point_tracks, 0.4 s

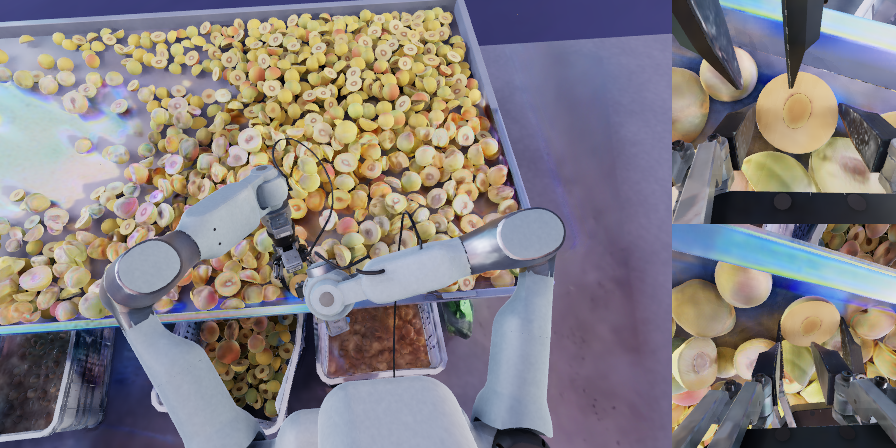R -68 149 1027, -20 6 98, -92 32 -21, 28. L -93 163 1067, 22 83 51, -93 35 -16, 65. Camera 1461, -1 -43 -90
0: (316.8, 286.5, 0.910)
1: (318.1, 279.1, 1.032)
2: (300.5, 285.7, 1.022)
10: (288.0, 249.3, 1.005)
11: (285.6, 291.5, 1.060)
12: (315.9, 279.6, 1.073)

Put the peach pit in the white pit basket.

0: (309.6, 288.5, 0.916)
1: (312.7, 280.0, 1.038)
2: (295.5, 287.1, 1.030)
10: (288.0, 249.3, 1.005)
11: (287.7, 290.7, 1.061)
12: (313.9, 280.4, 1.072)
